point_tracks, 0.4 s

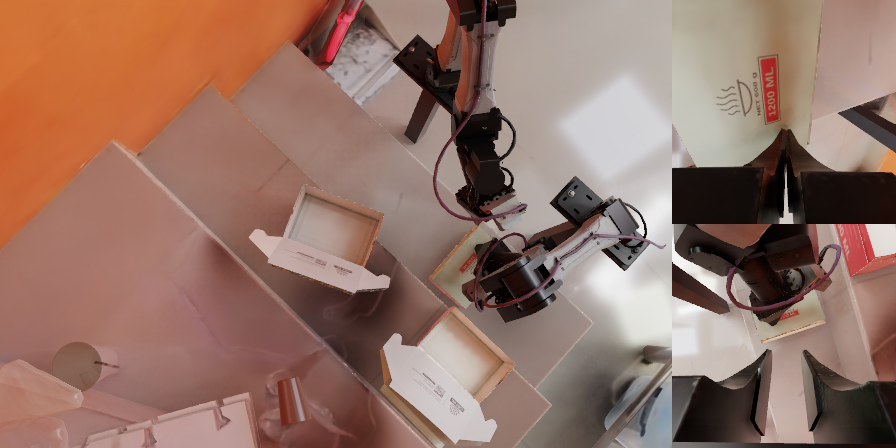R 308 -14 1391, 35 77 54, -87 48 -13, 28. L 347 63 1631, -54 -2 84, -63 -65 -42, 0. Camera 1543, 0 -13 -99
0: (470.6, 170.5, 1.326)
1: (494.1, 211.8, 1.394)
2: (474.6, 222.9, 1.388)
10: (516.5, 252.7, 1.530)
11: (476.5, 247.4, 1.627)
12: (480.9, 252.6, 1.636)

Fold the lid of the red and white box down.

0: (471.5, 165.4, 1.257)
1: (490.1, 214.7, 1.322)
2: (464.4, 221.9, 1.320)
10: (511.2, 254.8, 1.530)
11: (471.7, 253.9, 1.628)
12: (476.5, 259.2, 1.635)
